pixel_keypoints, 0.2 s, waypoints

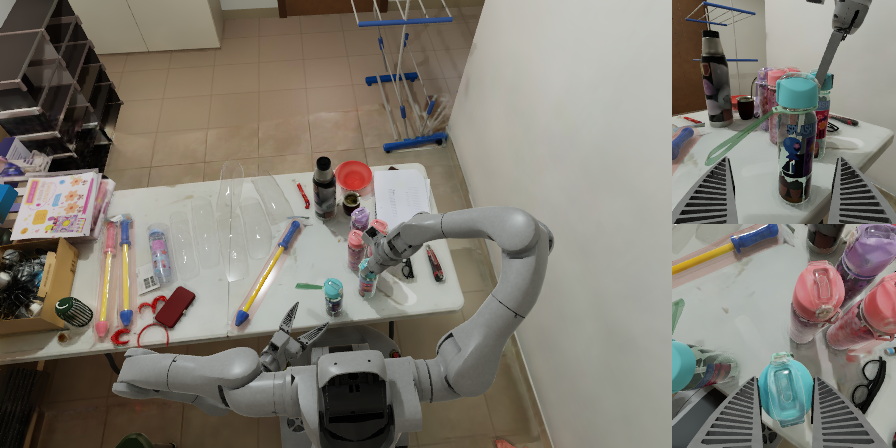R 117 149 1404, -19 32 93, 77 -54 34, 60. L -82 306 1382, 55 -55 63, 83 47 -31, 114. Camera 1472, -1 -54 -84

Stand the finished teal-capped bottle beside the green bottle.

R544552496526574498542556495 L454674500493652499459619501
